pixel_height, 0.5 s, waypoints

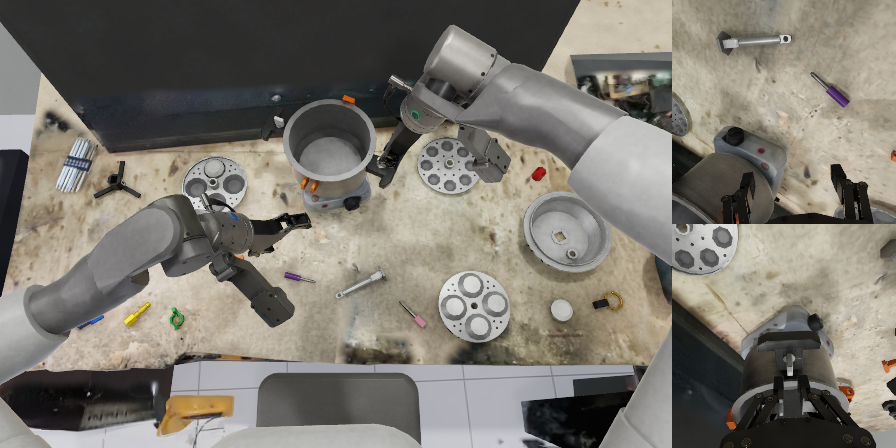R 80 678 364, -23 97 11, -41 0 -91, 14. L -83 740 249, 39 88 28, -80 47 -36, 72. Camera 849, 0 94 34, 100 0 0

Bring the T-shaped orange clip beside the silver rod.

R388154171500500500499 L229255050504536558500
